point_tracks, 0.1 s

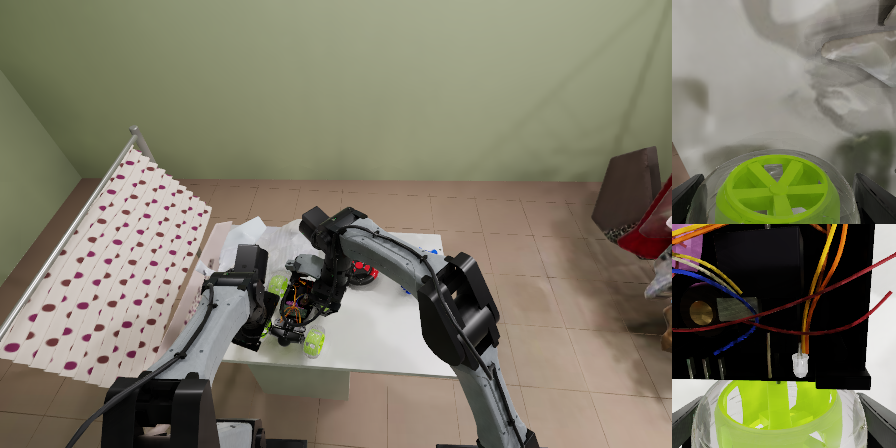R -17 173 802, -15 70 70, 32 -64 70, 71. L -172 221 766, -7 48 88, 31 -82 47, 71. Camera 788, -1 -65 -76
0: (336.7, 267.2, 0.718)
1: (321.8, 315.4, 0.770)
2: (335.0, 284.1, 0.834)
10: (249.9, 310.3, 0.661)
11: (266.2, 305.2, 0.788)
12: (248.8, 344.9, 0.745)

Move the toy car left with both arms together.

0: (333.8, 274.8, 0.743)
1: (322.4, 315.5, 0.805)
2: (329.3, 298.8, 0.842)
10: (250.8, 316.2, 0.680)
11: (262.1, 320.4, 0.796)
12: (252.9, 342.0, 0.770)
